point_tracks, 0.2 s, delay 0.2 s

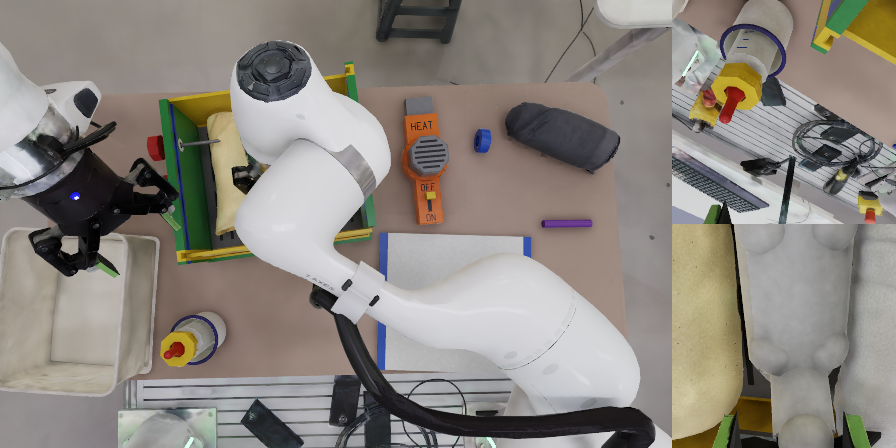R -94 -59 690, -11 22 97, 98 -14 15, 55. L -244 31 517, 16 52 84, 73 -63 25, 86. Camera 845, -1 -6 -100
0: (279.3, 163.8, 0.574)
1: (259.0, 192.6, 0.685)
2: (302.7, 186.8, 0.696)
10: (81.1, 192.7, 0.416)
11: (180.2, 221.7, 0.530)
12: (109.6, 275.3, 0.503)

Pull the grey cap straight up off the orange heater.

0: (296.9, 152.5, 0.534)
1: (268.5, 184.8, 0.642)
2: (314.1, 175.3, 0.658)
10: (81.1, 192.7, 0.416)
11: (180.4, 221.6, 0.530)
12: (109.5, 275.4, 0.503)
